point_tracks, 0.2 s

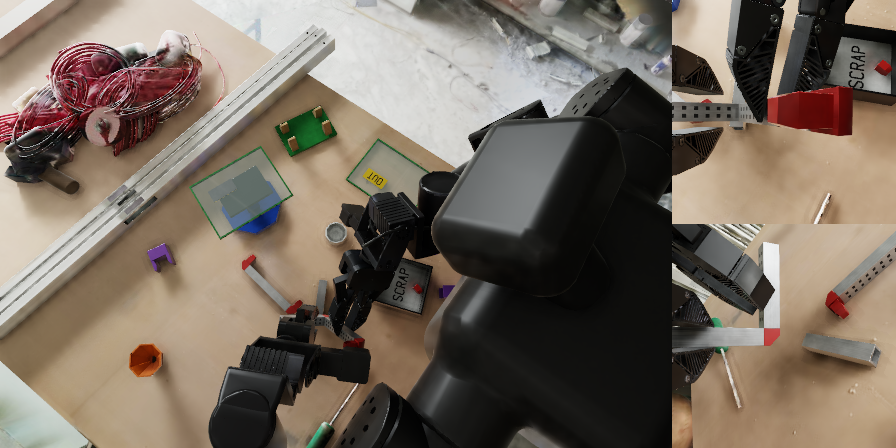R 13 193 805, -29 84 47, 91 8 42, 18. L -50 194 840, 13 -4 99, -11 99 5, 30. Camera 964, 0 -27 -96
0: (363.2, 276.6, 0.749)
1: (333.8, 326.3, 0.797)
2: (351.9, 325.9, 0.813)
10: (297.3, 341.4, 0.721)
11: (309.5, 335.0, 0.841)
12: (312.2, 309.9, 0.839)

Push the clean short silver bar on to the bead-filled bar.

0: (363.4, 276.8, 0.749)
1: (338.3, 326.4, 0.801)
2: (347.8, 326.2, 0.809)
10: (292.1, 344.4, 0.707)
11: (304.2, 337.9, 0.827)
12: (307.0, 311.7, 0.825)
